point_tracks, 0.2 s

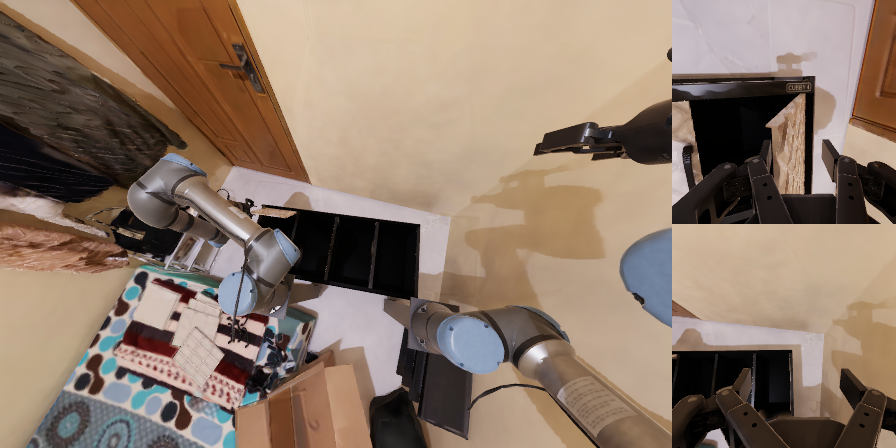R 420 -132 346, 16 -17 97, 98 15 -14, 88. L -550 -91 1267, 14 1 99, 14 -99 -1, 53. Camera 1598, -10 -33 -94
0: (664.3, 132.8, 0.229)
1: (531.4, 149.8, 0.353)
2: (598.6, 155.3, 0.338)
10: (243.1, 209.0, 1.149)
11: (255.1, 205.2, 1.267)
12: (253.6, 215.9, 1.268)

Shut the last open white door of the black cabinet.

10: (242.8, 212.3, 1.150)
11: (254.7, 207.6, 1.267)
12: (253.5, 218.3, 1.271)
